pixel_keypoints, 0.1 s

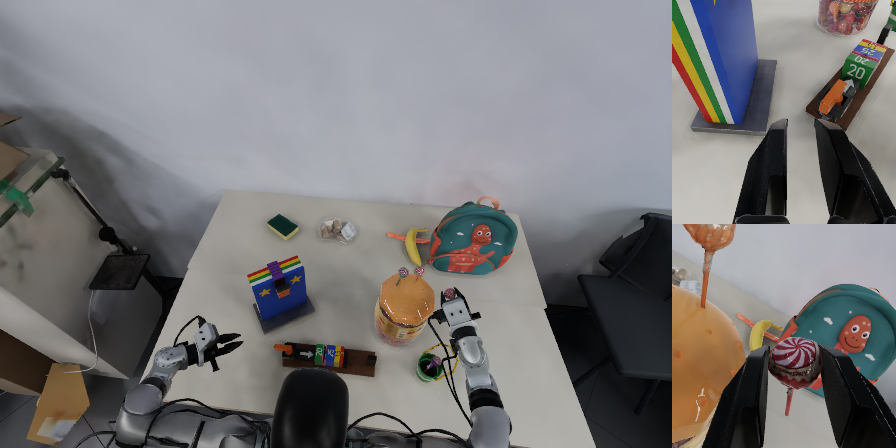R 289 177 874, -7 -69 73, 90 -36 -25, 26. L -261 308 911, 81 -11 58, 49 66 -57, 15. Camera 1030, 3 -64 -77

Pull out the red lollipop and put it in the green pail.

R622688504608621500624619498 L355694500406683498400662503
